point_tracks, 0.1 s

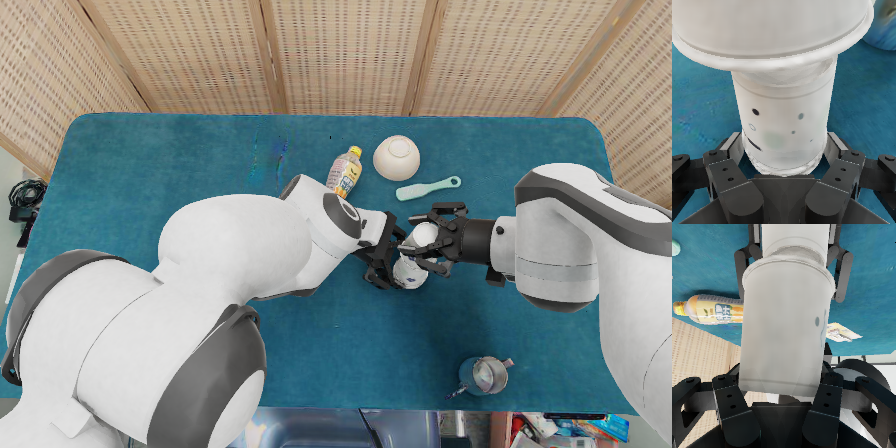R 139 20 732, -77 -7 63, -35 87 -33, 50. L 152 98 880, 73 49 48, -34 87 -36, 72. Camera 867, -1 -39 -92
0: (476.6, 241.4, 0.656)
1: (416.9, 218.4, 0.743)
2: (405.9, 252.2, 0.720)
10: (367.4, 242.9, 0.822)
11: (398.8, 287.6, 0.863)
12: (410.5, 249.8, 0.897)

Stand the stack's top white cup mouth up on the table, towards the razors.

0: (477.2, 245.4, 0.654)
1: (417.2, 223.9, 0.743)
2: (406.7, 257.7, 0.718)
10: (367.7, 242.9, 0.822)
11: (398.9, 287.6, 0.863)
12: (410.7, 249.9, 0.897)
